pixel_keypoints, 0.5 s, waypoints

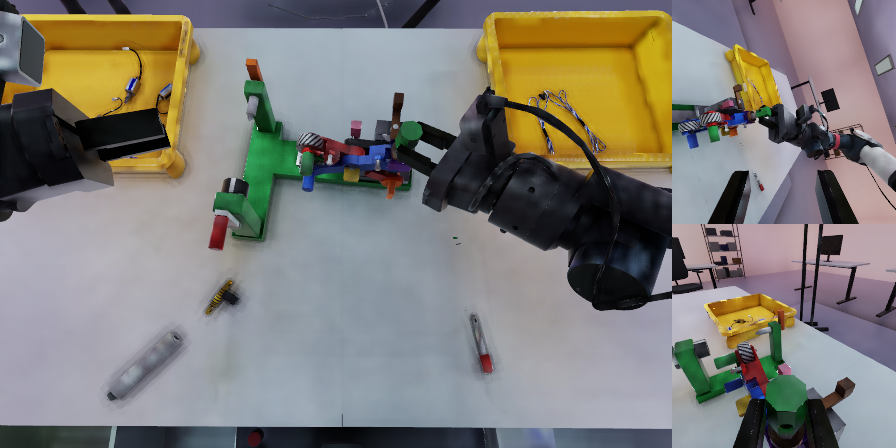R 94 -103 460, -79 -49 37, 59 -77 24, 26. L -154 -80 316, 91 -29 31, 34 4 -94, 45. Camera 602, 0 -29 -96

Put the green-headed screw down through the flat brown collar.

R662444514569388519577372505 L157411500318349493327373506
